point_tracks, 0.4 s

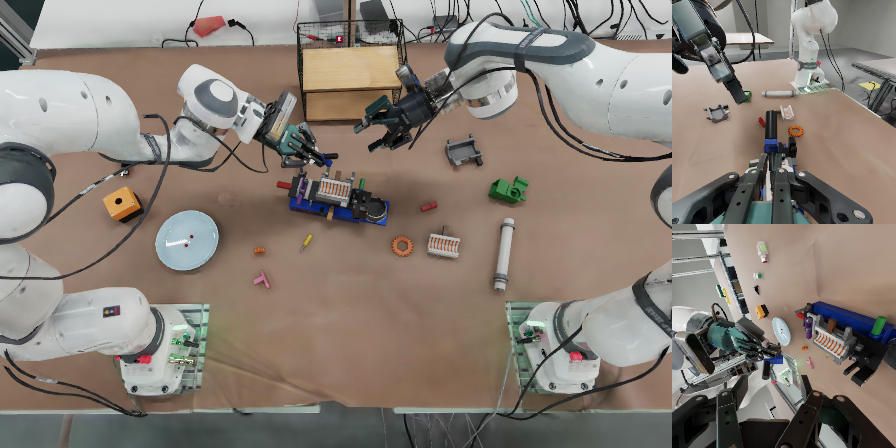R 69 -201 886, -82 43 37, 55 44 71, 65. L -42 -159 927, 81 43 40, -31 89 -34, 10. Camera 1055, -2 -33 -94
0: (409.2, 113.2, 0.842)
1: (355.4, 129.2, 0.856)
2: (373.0, 150.6, 0.917)
10: (277.7, 135.6, 0.879)
11: (317.3, 165.7, 0.922)
12: (321.1, 156.0, 0.932)

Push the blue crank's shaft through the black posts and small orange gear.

0: (409.7, 113.1, 0.840)
1: (355.7, 129.2, 0.854)
2: (373.3, 150.6, 0.914)
10: (288.5, 129.7, 0.882)
11: (330.1, 156.3, 0.921)
12: (332.3, 149.7, 0.928)
